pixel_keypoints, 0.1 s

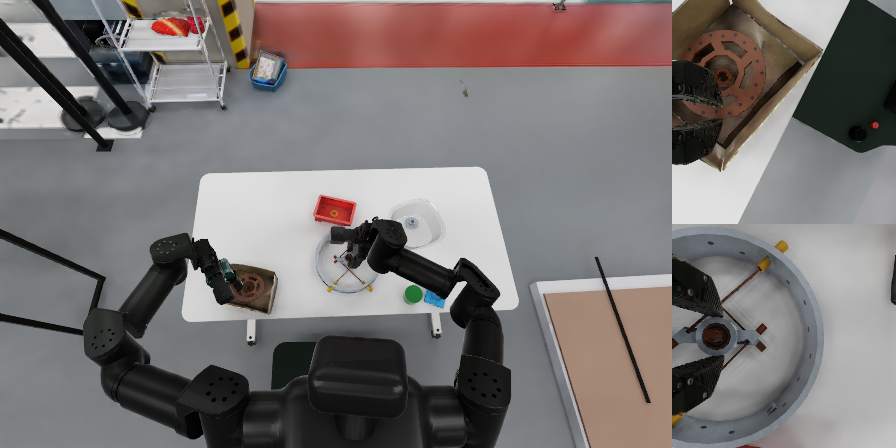R 48 120 1232, -29 40 87, -2 -91 41, 42. L -349 231 1176, 9 57 82, -87 44 -21, 15. Camera 1227, 2 -41 -91

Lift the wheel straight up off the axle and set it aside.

R525533500514554507513546493 L386578500392605499405595501
